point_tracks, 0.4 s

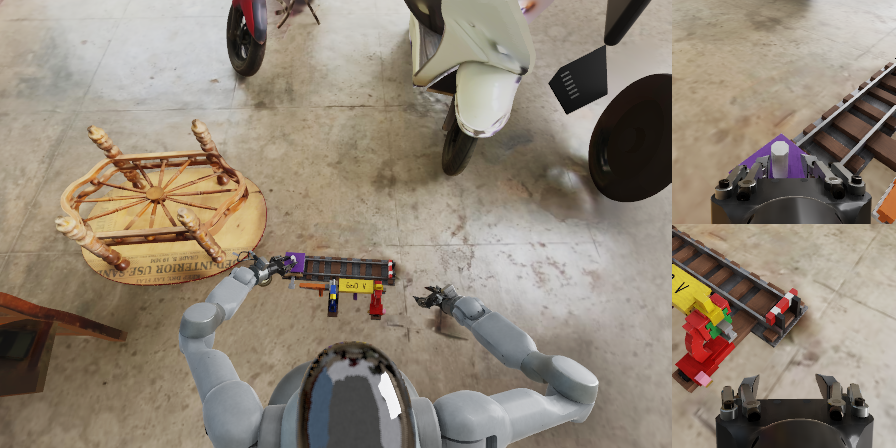R 346 282 1419, -32 -3 95, 82 -50 26, 64. L -188 161 1534, 56 -17 81, 70 63 -35, 34. Camera 1541, -1 -47 -88
0: (437.7, 299.4, 1.306)
1: (412.4, 298.3, 1.408)
2: (427.9, 287.0, 1.430)
10: (274.9, 267.5, 1.436)
11: (297.7, 264.3, 1.524)
12: (289.8, 256.2, 1.543)

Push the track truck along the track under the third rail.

0: (437.7, 299.4, 1.306)
1: (412.4, 298.4, 1.408)
2: (428.0, 287.0, 1.431)
10: (277.4, 267.7, 1.436)
11: (300.2, 264.5, 1.524)
12: (292.2, 256.3, 1.543)
